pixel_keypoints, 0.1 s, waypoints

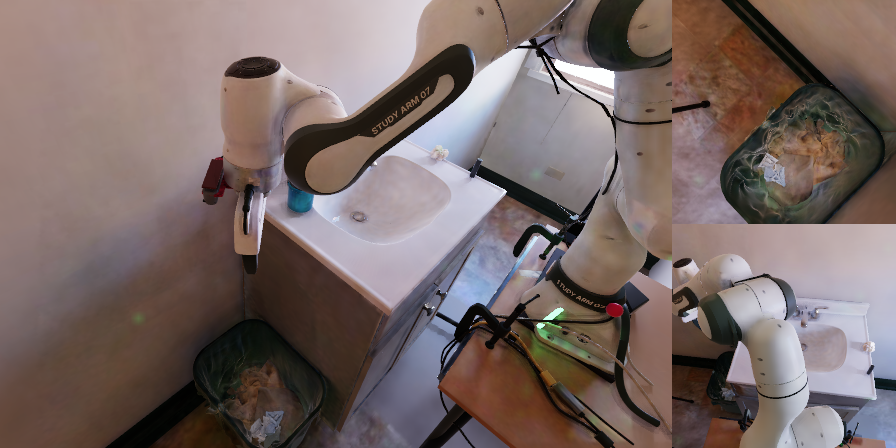R -156 46 674, -14 74 66, -6 -67 74, 79. Camera 575, 14 -74 -66

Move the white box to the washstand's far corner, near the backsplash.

R419461498416567495422507501
